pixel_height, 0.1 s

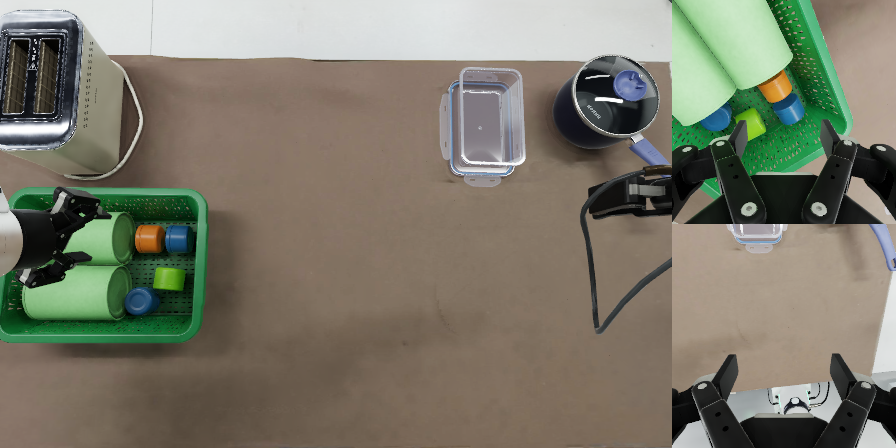R 347 463 91, 10 99 2, 99 -10 -5, 87. L -355 667 89, 17 97 17, 46 -23 85, 70. Camera 862, 2 99 16, 100 -2 0

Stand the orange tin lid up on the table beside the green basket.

L110246168504473493499
